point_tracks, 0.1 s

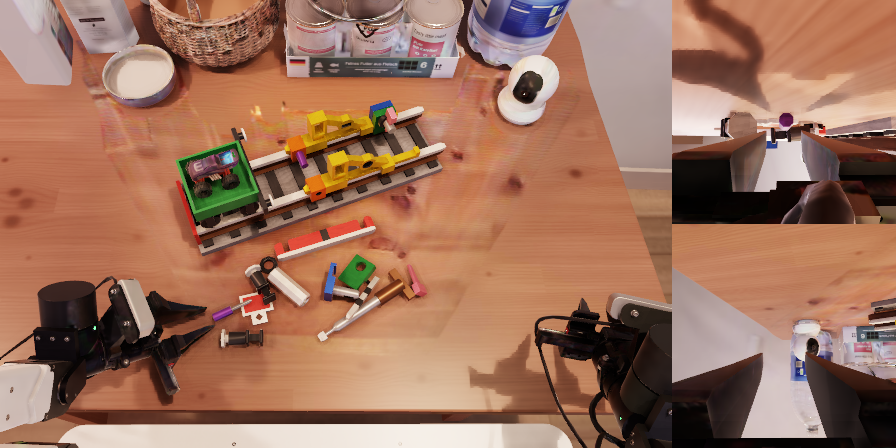R 318 105 668, 14 -45 88, -98 -19 7, 31. L -189 136 775, 75 -15 64, -48 -79 38, 27. Camera 784, 3 -44 -90
0: (629.0, 378.8, 0.562)
1: (618.1, 314.2, 0.666)
2: (575.7, 306.0, 0.670)
10: (116.7, 344.9, 0.697)
11: (196.0, 306.4, 0.783)
12: (208.8, 334.8, 0.766)

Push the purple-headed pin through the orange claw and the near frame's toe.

0: (629.3, 378.8, 0.562)
1: (618.0, 314.0, 0.666)
2: (576.2, 305.9, 0.669)
10: (116.6, 344.7, 0.698)
11: (196.0, 306.4, 0.783)
12: (208.7, 334.7, 0.766)
